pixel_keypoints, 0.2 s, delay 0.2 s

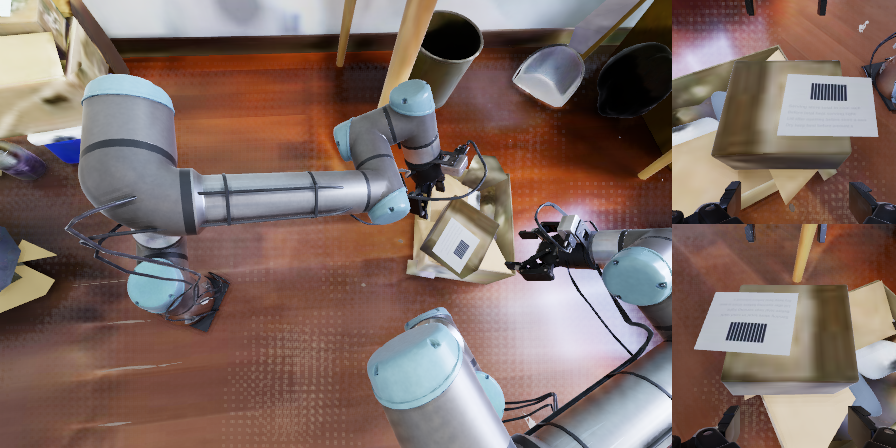R 427 63 758, -46 7 88, 55 -76 35, 87. L 243 -50 795, 35 59 73, -56 76 -35, 88. Camera 976, 6 -38 -92

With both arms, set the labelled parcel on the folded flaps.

R753535433683566440700507446 L590398444588476451606432450
